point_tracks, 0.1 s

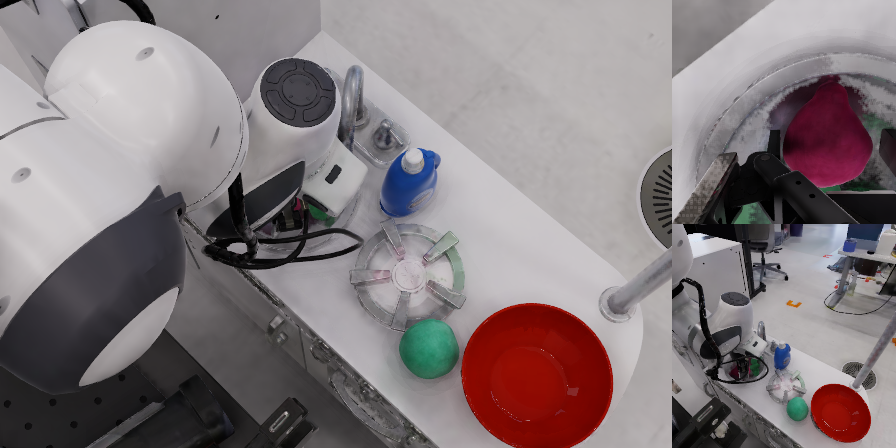R -78 -38 1128, -14 23 96, -20 -96 20, 72. Camera 1036, 0 -33 -94
0: (281.2, 165.2, 1.013)
1: (280.3, 228.7, 1.119)
2: (266.8, 158.8, 1.137)

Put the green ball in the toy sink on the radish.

0: (280.7, 157.2, 0.981)
1: (279.8, 223.2, 1.088)
2: (266.1, 151.5, 1.106)
